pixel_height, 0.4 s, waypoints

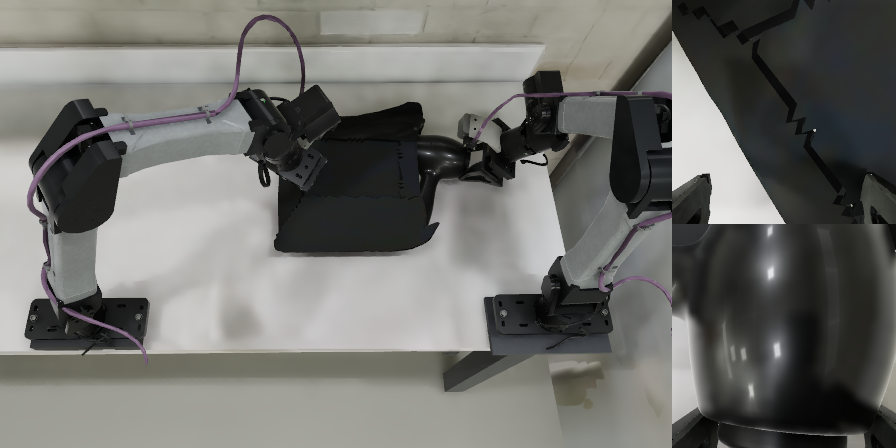R 273 892 533, -63 77 10, 17 1 98, 62. L -61 839 491, 9 94 33, 85 10 -51, 67. Camera 942, 2 91 41, 100 -2 0

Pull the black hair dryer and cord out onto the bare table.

R435161052501501501471 L316179120520462489469
